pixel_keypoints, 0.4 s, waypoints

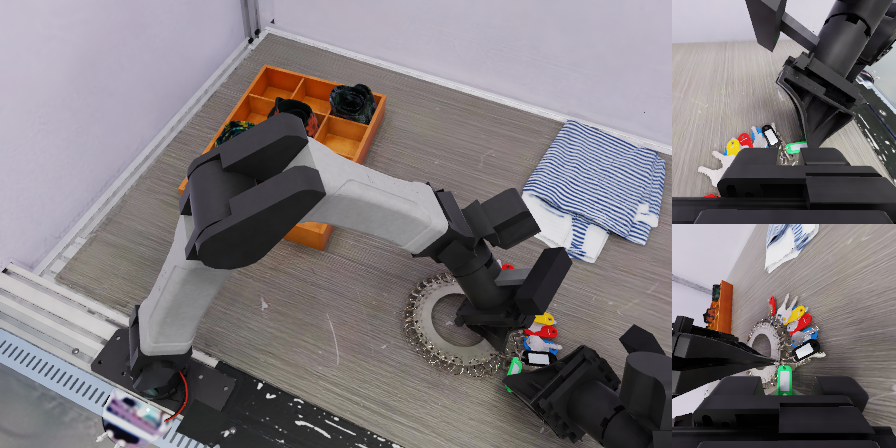R 239 219 691, -29 -24 93, 62 69 37, 18. L 229 169 728, 57 78 25, -60 60 -52, 2. Camera 719, 1 -57 -82

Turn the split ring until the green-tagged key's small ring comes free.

R743823499678730505685743495 L619575495661675500665662497
